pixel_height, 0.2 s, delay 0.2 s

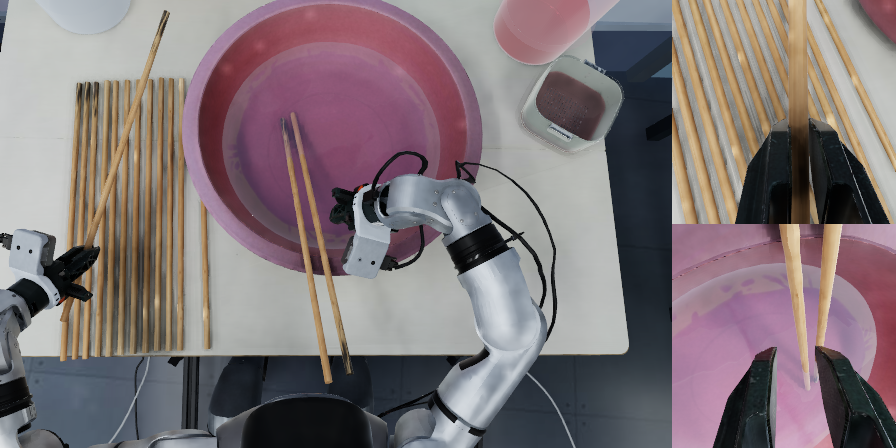R 55 678 156, -39 92 6, -91 -40 14, 21. L -327 743 114, 37 65 66, 93 -24 -28, 10. Camera 859, 7 97 21, 100 -7 0

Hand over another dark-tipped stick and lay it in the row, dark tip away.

R343230172496489515498 L050280071491470518490
